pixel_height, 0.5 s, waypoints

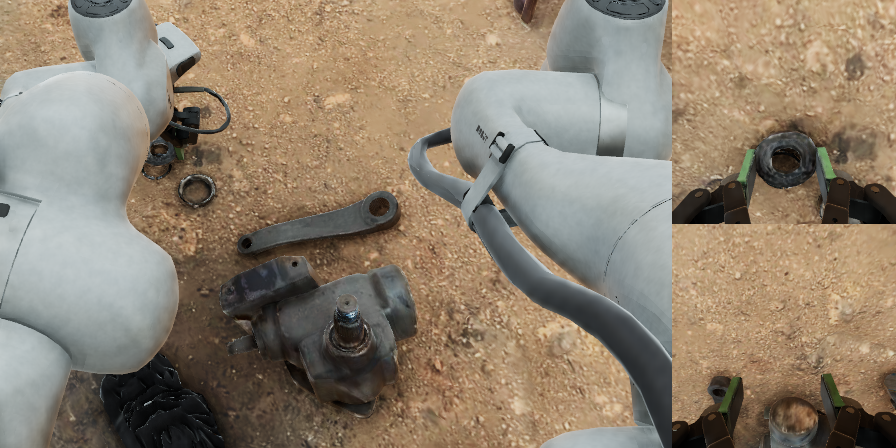R 233 906 507, 0 100 0, 35 0 -94, 72. L -250 1086 684, 0 100 6, 100 0 0, 56. Camera 1105, 0 89 46, 100 0 0

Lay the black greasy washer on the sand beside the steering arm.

R540201200499499501501 L154141052498499500460
